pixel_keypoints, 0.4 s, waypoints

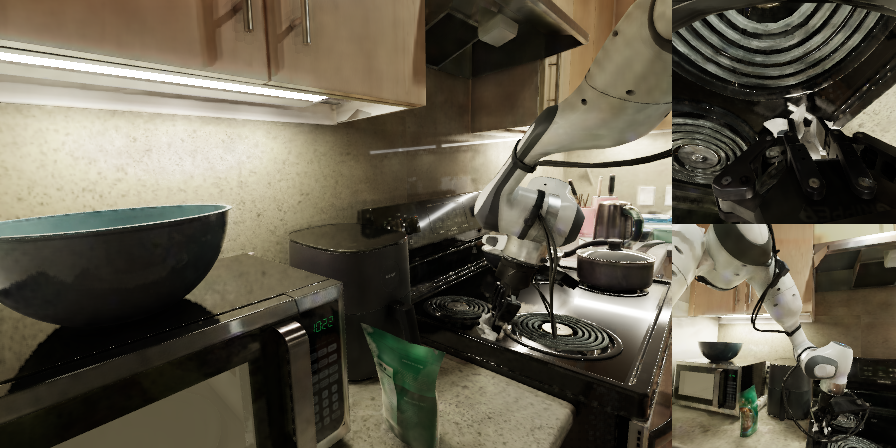R 367 236 782, -23 95 21, -26 15 -95, 29. Camera 395, -5 -99 -15

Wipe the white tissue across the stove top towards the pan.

R679585494659653478661659514
